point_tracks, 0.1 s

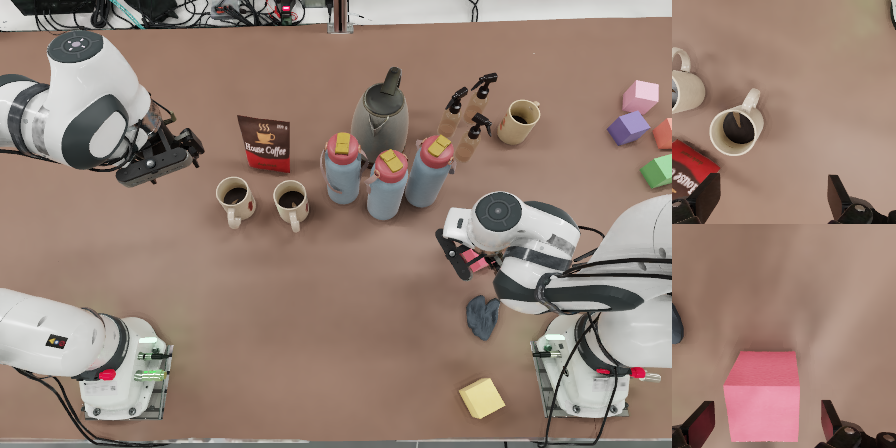R 352 60 1012, 25 24 94, -43 -84 33, 86. L -337 -109 878, 2 35 93, -92 38 -13, 85. Camera 1036, -2 -36 -93
0: (486.4, 238.6, 0.899)
1: (494.4, 267.9, 0.995)
2: (470.3, 230.2, 1.029)
10: (150.4, 140.9, 0.766)
11: (150.5, 181.1, 0.871)
12: (199.0, 162.8, 0.885)

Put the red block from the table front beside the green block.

0: (484.8, 241.0, 0.916)
1: (492.5, 270.3, 1.010)
2: (469.5, 232.9, 1.046)
10: (150.4, 140.9, 0.766)
11: (150.3, 181.2, 0.871)
12: (199.3, 162.7, 0.885)
